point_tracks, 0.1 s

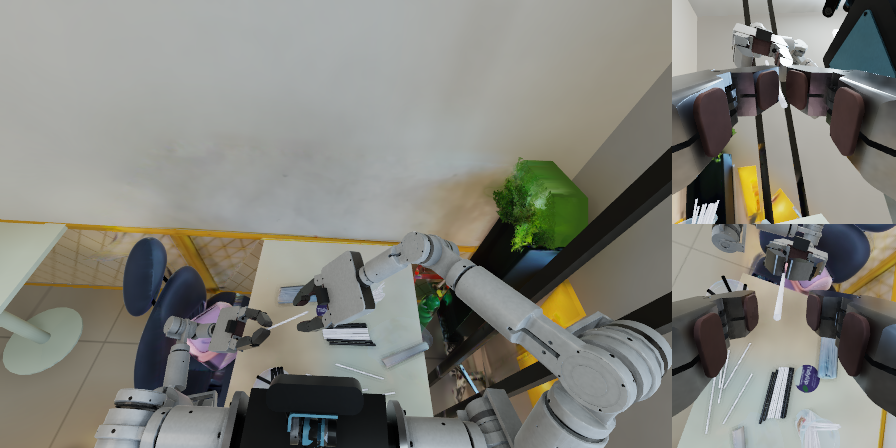R -104 270 898, -60 49 63, -19 -85 48, 62. L -220 331 961, 78 -24 -58, -10 86 -50, 17. Camera 1335, 3 -64 -77
0: (324.2, 301.0, 0.822)
1: (303.1, 328.2, 0.878)
2: (299.3, 301.0, 0.918)
10: (244.6, 328.8, 1.031)
11: (265.9, 333.2, 0.952)
12: (268.4, 321.5, 0.970)

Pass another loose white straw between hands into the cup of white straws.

0: (324.5, 301.6, 0.821)
1: (302.4, 322.9, 0.885)
2: (300.2, 307.1, 0.908)
10: (244.6, 328.9, 1.031)
11: (265.9, 333.2, 0.952)
12: (268.3, 321.5, 0.970)
